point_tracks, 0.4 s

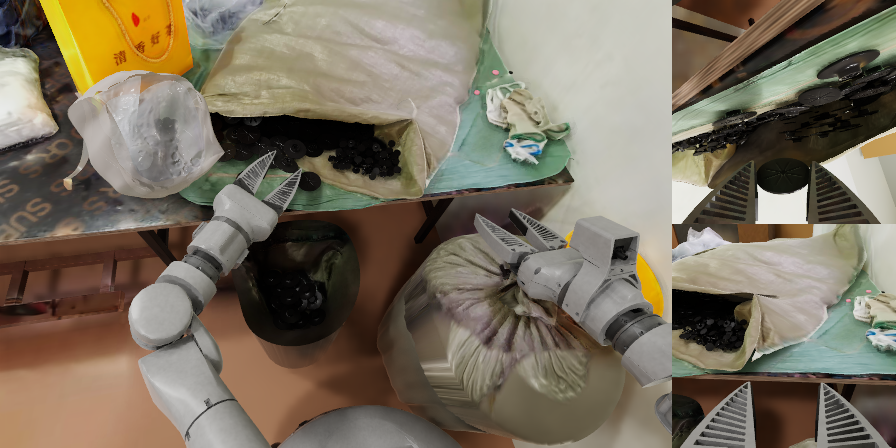R 279 -7 590, -22 -51 83, 97 -13 18, 59. L -99 -107 650, 38 -69 62, -82 -56 -13, 47. Camera 601, 10 -48 -87
0: (550.3, 262.1, 0.490)
1: (477.8, 223.1, 0.583)
2: (518.5, 217.2, 0.597)
10: (249.8, 209.2, 0.575)
11: (268.6, 157.0, 0.645)
12: (298.2, 177.6, 0.654)

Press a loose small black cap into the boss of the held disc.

0: (507.6, 237.9, 0.509)
1: (442.8, 203.7, 0.600)
2: (483.7, 197.3, 0.615)
10: (248.4, 213.6, 0.579)
11: (269.2, 163.9, 0.652)
12: (293.0, 179.8, 0.659)
